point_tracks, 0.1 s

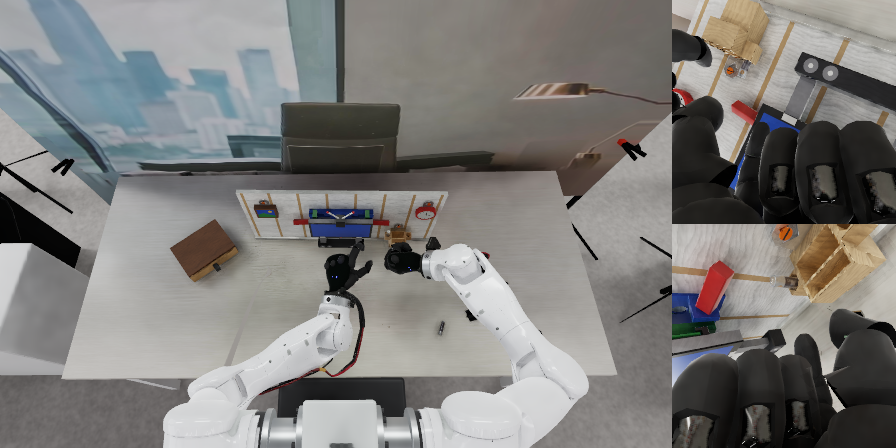R 183 87 1213, 5 -18 98, 100 6 -4, 18, tips -15 -134 190, -6 -157 189, -19 -118 105, -9 -115 98, 5 -116 88. L 85 94 1175, 83 -30 47, -45 -86 25, 32, tips -22 135 201, -15 169 194, -13 122 113, 1 121 103, 13 122 91. Camera 1233, -2 -45 -89
0: (401.2, 263.6, 1.095)
1: (390.5, 252.4, 1.214)
2: (403.2, 253.1, 1.212)
3: (-0.015, -0.134, 0.190)
4: (-0.006, -0.157, 0.189)
5: (-0.019, -0.118, 0.105)
6: (-0.009, -0.115, 0.098)
7: (0.005, -0.116, 0.088)
10: (330.7, 270.8, 1.119)
11: (360.9, 248.5, 1.182)
12: (369.3, 264.0, 1.169)
13: (-0.022, 0.135, 0.201)
14: (-0.015, 0.169, 0.194)
15: (-0.013, 0.122, 0.113)
16: (0.001, 0.121, 0.103)
17: (0.013, 0.122, 0.091)

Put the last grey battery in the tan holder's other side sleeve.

0: (408.8, 267.6, 1.090)
1: (396.9, 261.2, 1.211)
2: (410.4, 262.5, 1.209)
3: (-0.014, -0.135, 0.190)
4: (-0.006, -0.156, 0.188)
10: (330.8, 270.9, 1.118)
11: (360.9, 248.4, 1.182)
12: (369.4, 264.3, 1.168)
13: (-0.021, 0.135, 0.201)
14: (-0.015, 0.169, 0.193)
17: (0.013, 0.122, 0.090)
